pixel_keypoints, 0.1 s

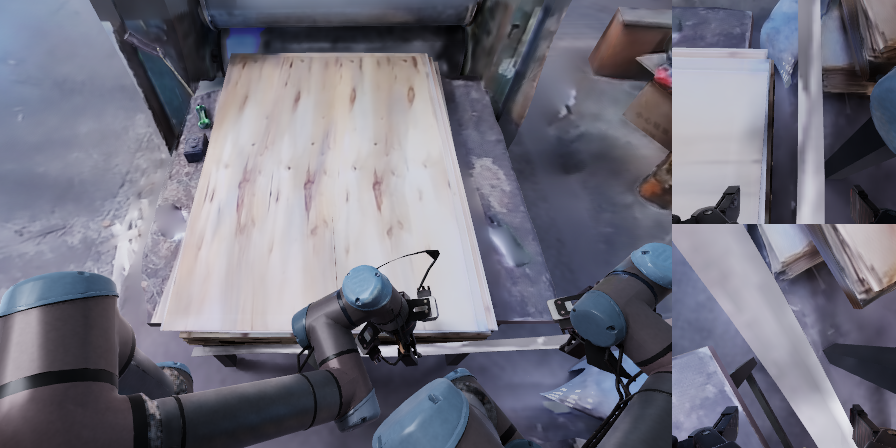R 521 246 827, 1 59 81, -49 70 -51, 88. L 182 262 853, 43 51 75, 0 83 -56, 88. Camera 1016, -1 -56 -83

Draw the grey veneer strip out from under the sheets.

R759631500732644488727682513 L563644505580702507576637502
